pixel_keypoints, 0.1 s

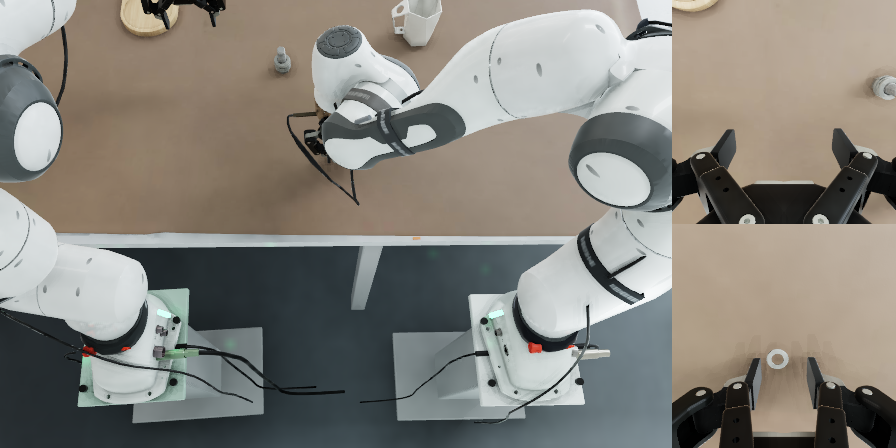R 7 -142 1098, 0 38 93, 100 -8 3, 41. L -285 -392 1037, -2 38 93, 100 -7 5, 87. Camera 985, 2 -37 -93

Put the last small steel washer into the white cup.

R501353509484402507516398508 L341137500386202500328206500
